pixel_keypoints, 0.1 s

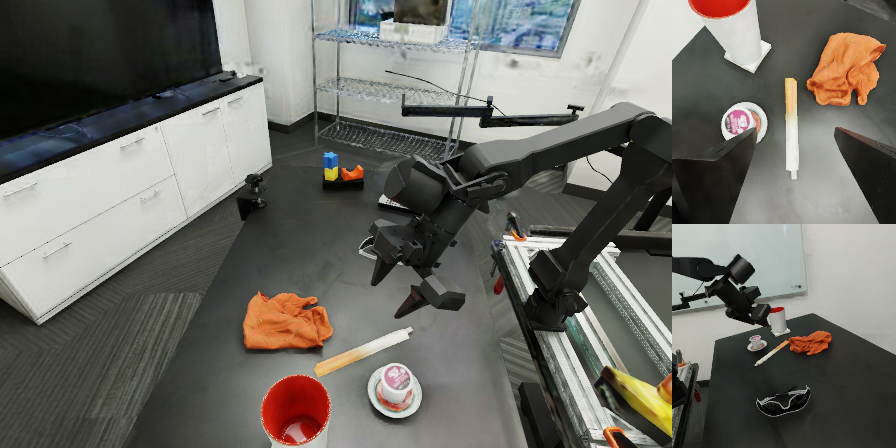R 85 116 574, -49 81 33, -42 -55 72, 70. Camera 581, 0 -79 -61

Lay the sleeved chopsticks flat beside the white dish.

R599512490569629493541574488
